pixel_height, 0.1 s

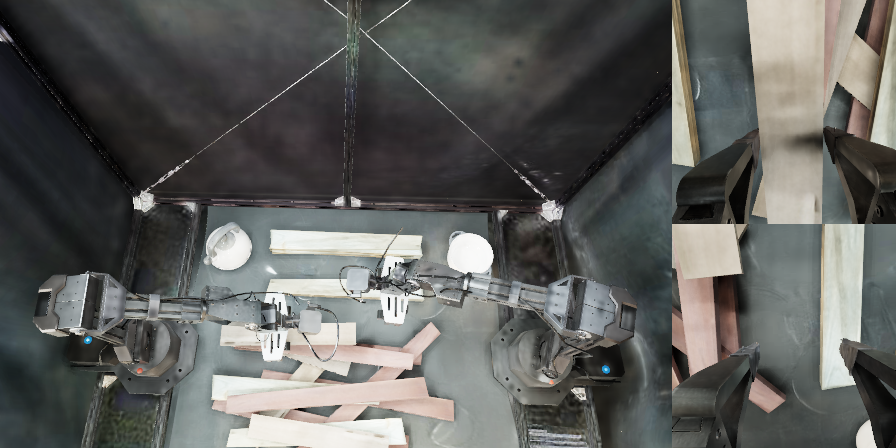R 106 1110 297, -25 97 1, 6 1 100, 62. L -120 1149 229, 23 97 1, 1 1 -100, 50. Camera 1251, 0 91 41, 100 0 0

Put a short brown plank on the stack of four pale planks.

R390315151500501500501 L286317111500499498487
